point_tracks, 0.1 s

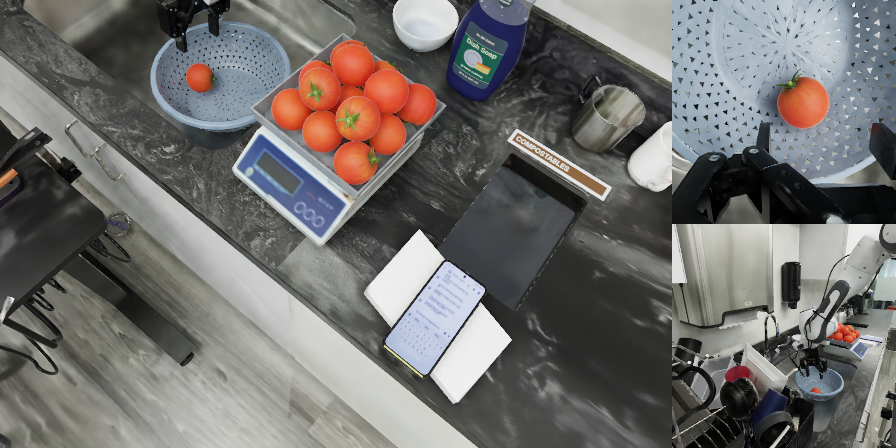R -257 -343 897, -17 53 83, -62 59 -51, 73. Camera 672, 6 -41 -91
0: (193.6, -21.6, 0.797)
1: (216.9, 30.2, 0.921)
2: (178.5, 50.1, 0.873)

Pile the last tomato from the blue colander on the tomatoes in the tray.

0: (195.3, -19.4, 0.802)
1: (218.2, 30.8, 0.926)
2: (180.8, 51.8, 0.879)
